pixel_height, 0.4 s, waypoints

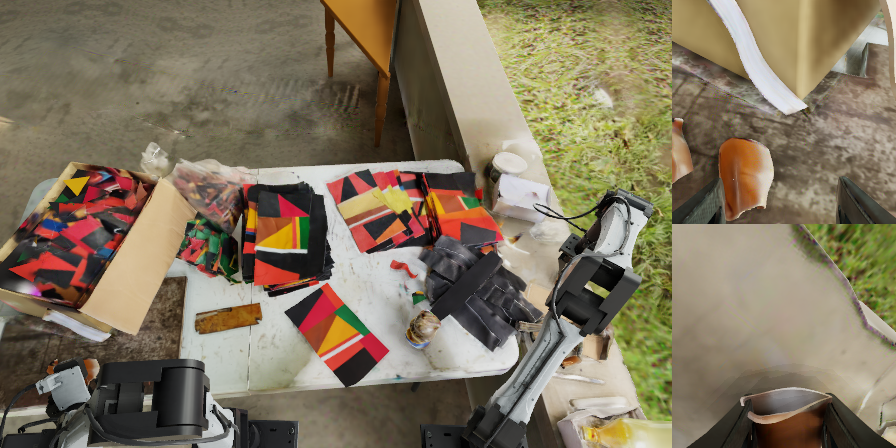R 562 933 486, -5 99 -9, 72 -3 -70, 34. L -488 882 233, -33 46 83, 93 0 37, 55. Camera 970, 0 83 56, 100 0 0

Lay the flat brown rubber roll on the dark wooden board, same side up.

R520265120506506500494 L167342126490535499501
